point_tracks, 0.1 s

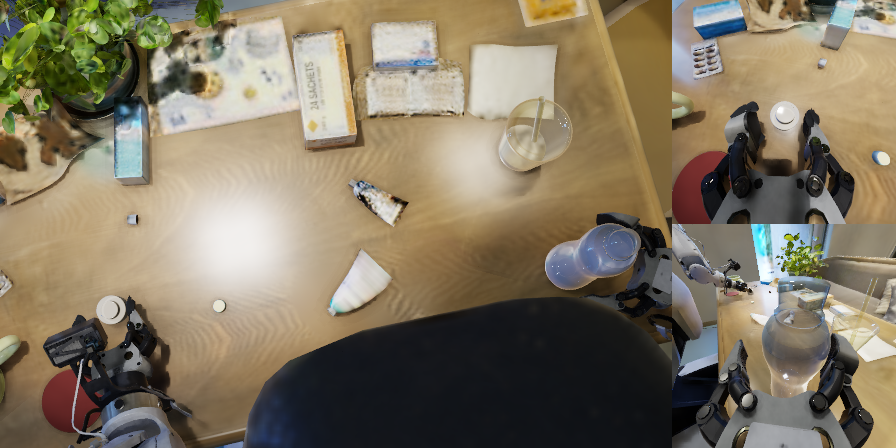R 326 41 924, -96 -29 4, 29 -94 16, 105. L -322 130 1016, -37 -72 59, 91 -42 7, 56. Camera 1059, 0 -16 -99
0: (679.5, 282.7, 0.919)
1: (577.2, 302.3, 0.914)
2: (599.7, 210.2, 0.934)
10: (126.2, 387.9, 0.945)
11: (134.0, 304.3, 1.018)
12: (84.1, 327.2, 1.013)

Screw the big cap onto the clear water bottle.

0: (682.7, 279.9, 0.919)
1: (580.3, 299.2, 0.914)
2: (602.9, 207.6, 0.934)
10: (119.6, 376.2, 0.927)
11: (126.2, 291.1, 0.999)
12: (73.6, 316.6, 0.993)
